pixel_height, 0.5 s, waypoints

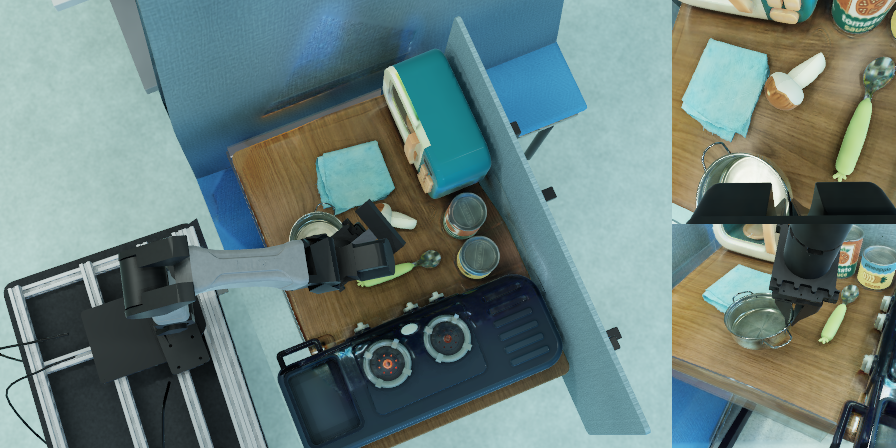R -3 1756 289, 21 90 38, 64 17 -75, 4. Camera 1822, 0 98 20, 100 0 0

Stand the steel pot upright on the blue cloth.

R334259077501501499496
